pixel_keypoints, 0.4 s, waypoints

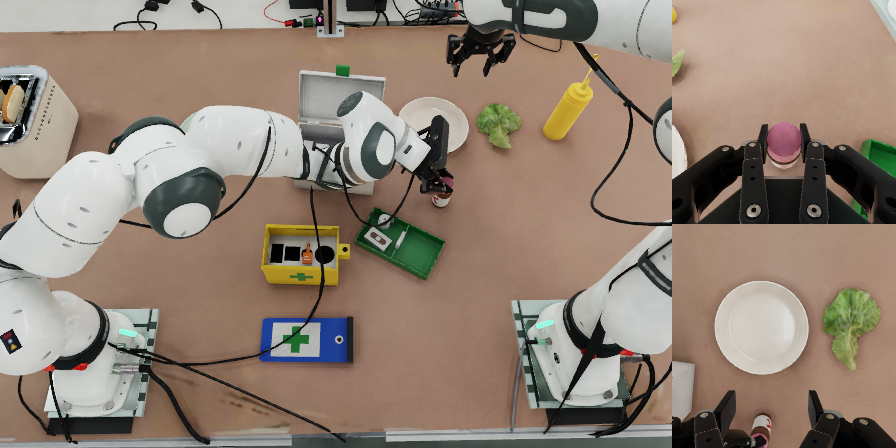R 308 -347 1061, 0 44 90, 100 -2 1, 66. L 272 -99 1134, 70 41 58, -16 89 -43, 35. Camera 1070, 0 -44 -90

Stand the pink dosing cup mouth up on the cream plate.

R648211500614275500653274500 L583392472613435480613423467
